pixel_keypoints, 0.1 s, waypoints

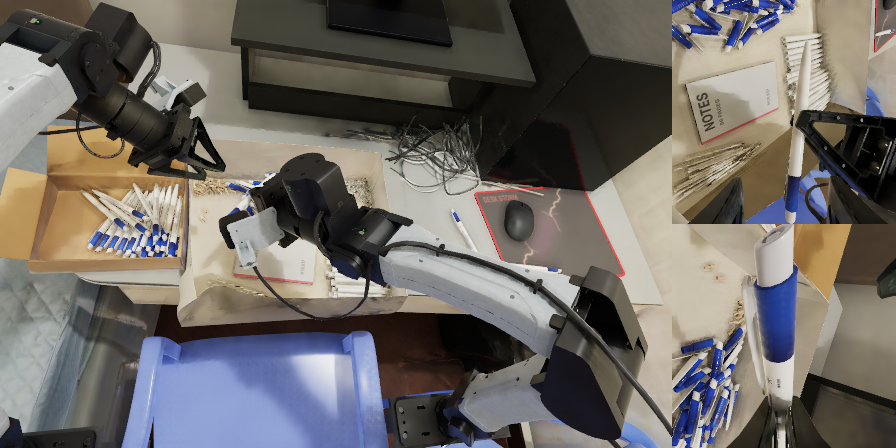R -127 -45 629, -68 -30 67, -22 -79 -58, 9. L -192 -84 584, 57 42 71, 82 -20 -54, 42. Camera 715, 18 -47 -87

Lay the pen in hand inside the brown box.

R465487487418464480413449486 L302343504390407500366424498
